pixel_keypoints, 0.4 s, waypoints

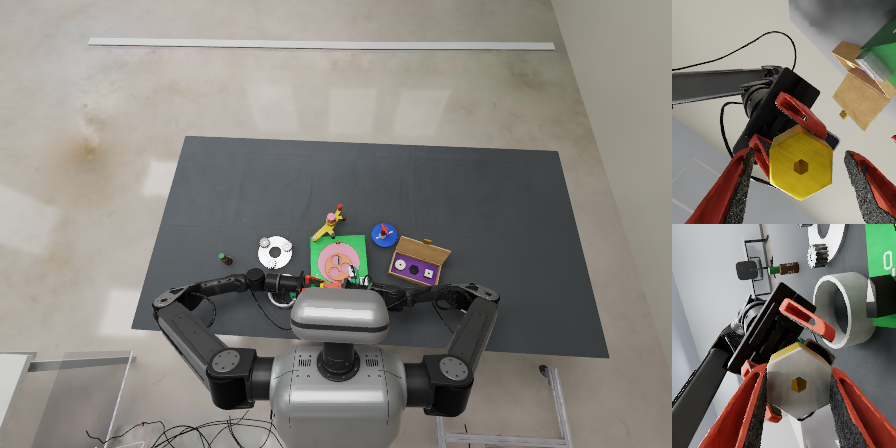R -28 222 1059, -93 -9 36, 27 51 82, 35. L -49 218 1062, 99 10 -3, 7 -44 89, 57. Camera 1225, 0 -37 -93

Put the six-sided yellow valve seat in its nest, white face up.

R525605500489593504494599496 L448588501483582505480606496
